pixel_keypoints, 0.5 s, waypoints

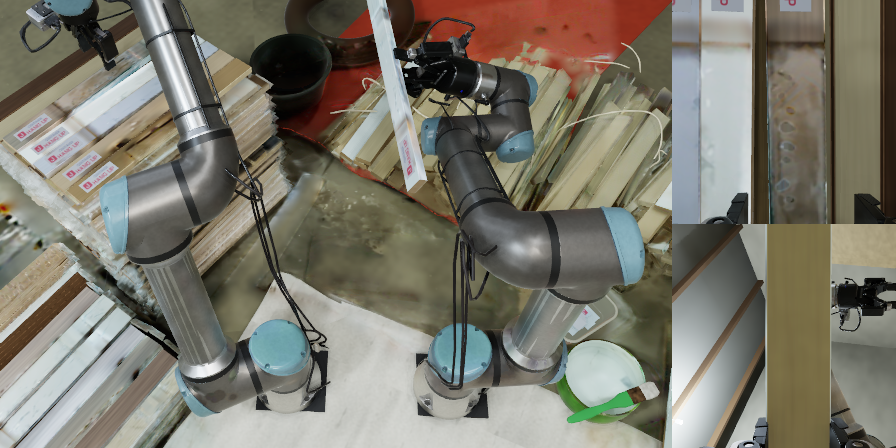R 107 -301 1182, -90 -8 -42, -40 46 79, 42. L -489 -344 1301, -2 50 87, -76 -57 31, 72. Camera 1418, -2 -54 -84

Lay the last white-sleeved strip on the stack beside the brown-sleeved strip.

R610277500560255513554266487 L317157489338183498351239495
